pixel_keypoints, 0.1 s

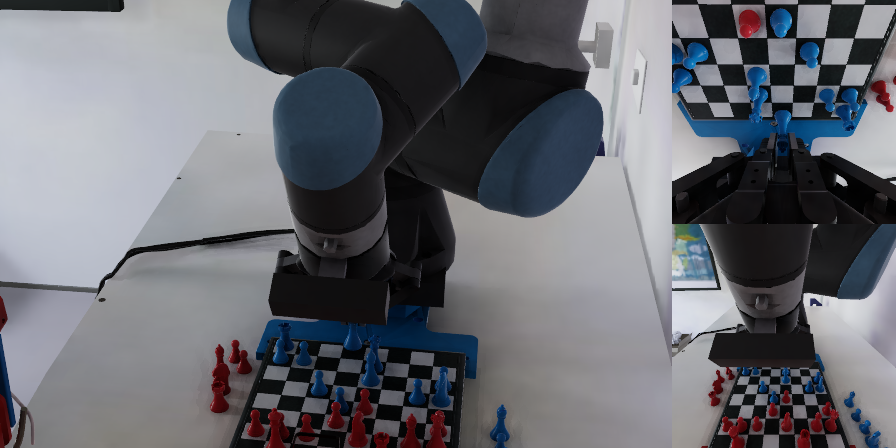R 16 77 964, 8 52 85, -99 -7 14, 10. Camera 569, 0 -89 -45

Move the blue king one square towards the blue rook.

R491527502514625503492622501
